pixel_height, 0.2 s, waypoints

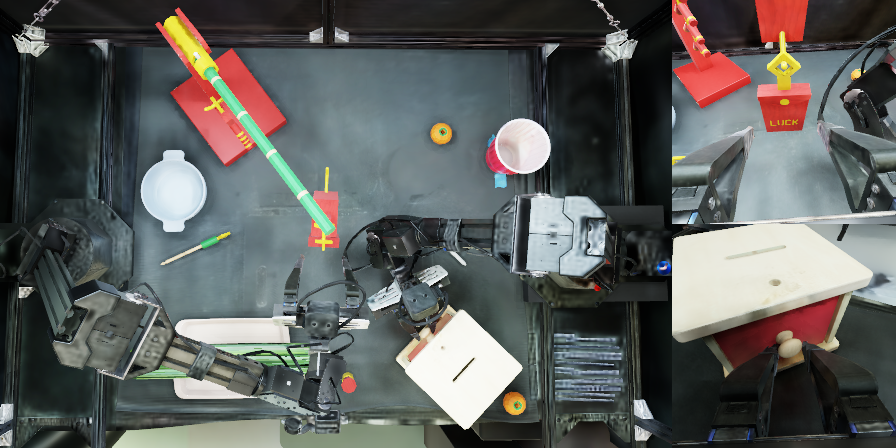R 185 951 -139, 40 37 -84, -90 -1 -43, 22. L -4 849 -9, 5 35 94, 100 -1 -5, 62. Camera 1005, 2 100 6, 100 -2 0

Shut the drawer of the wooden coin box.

R424331053500501500478 L323263156500500500501
